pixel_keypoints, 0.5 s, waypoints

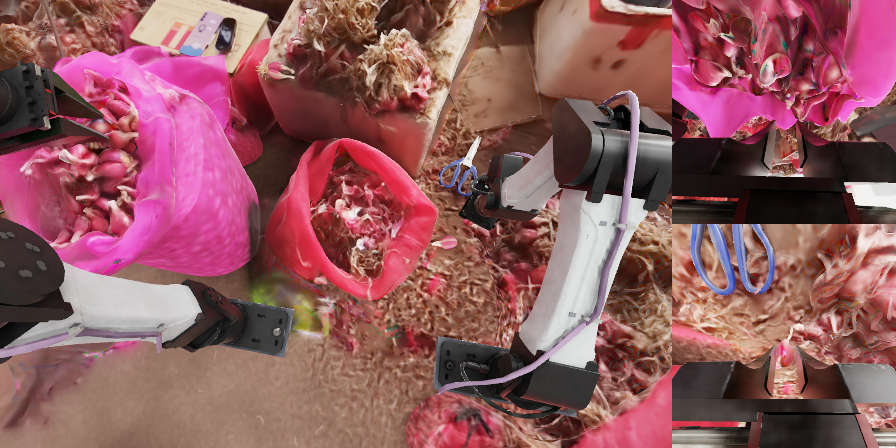R 363 -19 817, 25 -5 97, 86 48 -19, 29. L -350 -139 437, 4 9 99, -25 -96 10, 31. Camera 871, -8 -27 -96

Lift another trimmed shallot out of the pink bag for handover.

R643495509631490504638496510 L156286503246329502252382503
